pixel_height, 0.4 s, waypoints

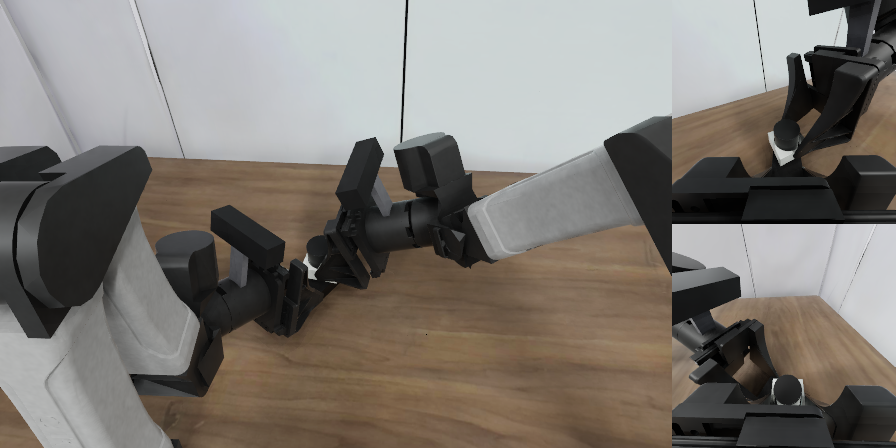R -38 519 457, -88 40 25, 27 -1 96, 45. L -73 546 433, 64 31 71, 74 0 -67, 41. Camera 558, -4 70 71, 100 5 0

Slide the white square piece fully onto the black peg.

R330269029499499498455 L303293011498500500459
